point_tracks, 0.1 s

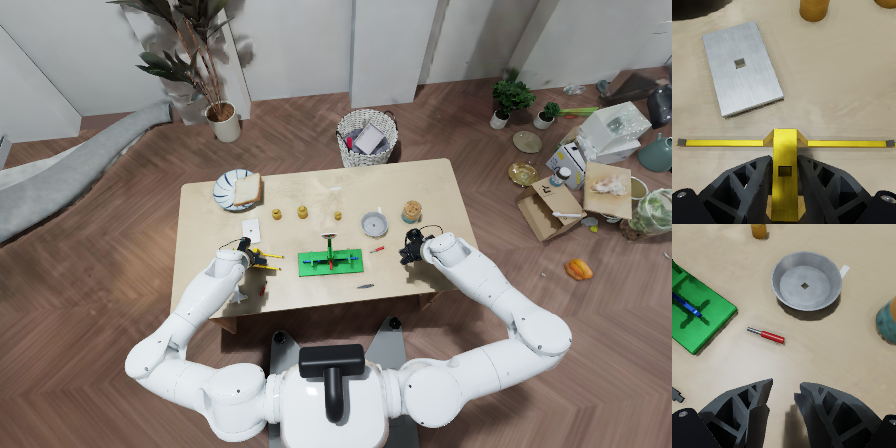R 246 92 1240, -33 1 94, 77 -57 28, 21. L -312 116 1314, 8 -7 99, 99 14 -7, 16. Camera 1289, 0 -44 -90
0: (424.0, 251.8, 1.127)
1: (400.5, 253.0, 1.235)
2: (408.8, 246.2, 1.246)
10: (242.8, 260.0, 1.194)
11: (258.3, 255.3, 1.312)
12: (249.1, 253.8, 1.315)

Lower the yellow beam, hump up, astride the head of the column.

0: (424.0, 251.7, 1.127)
1: (400.4, 253.1, 1.234)
2: (409.0, 246.1, 1.246)
10: (242.3, 257.3, 1.162)
11: (256.1, 252.4, 1.280)
12: (250.8, 251.7, 1.282)
